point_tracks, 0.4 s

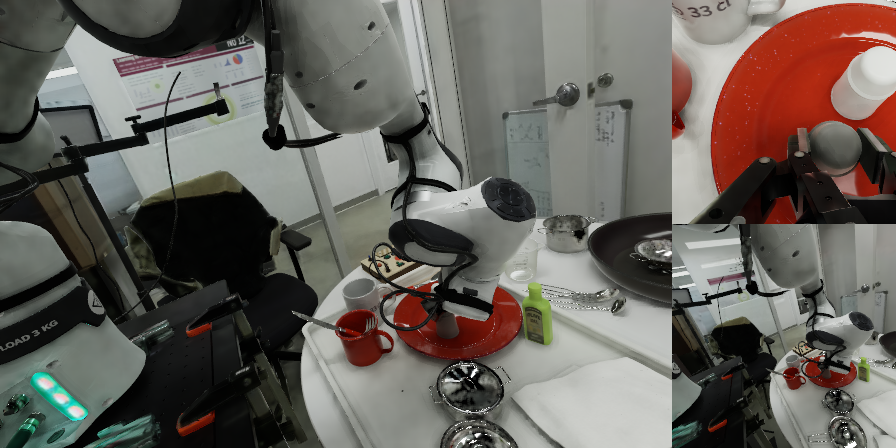R 218 177 669, 2 61 79, 89 -38 27, 39. Camera 507, -28 -90 -34
0: (460.2, 283.2, 0.574)
1: (431.9, 317.8, 0.661)
2: (455.2, 304.7, 0.677)

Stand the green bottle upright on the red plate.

0: (462.5, 278.3, 0.559)
1: (429.1, 316.7, 0.643)
2: (460.7, 299.0, 0.665)
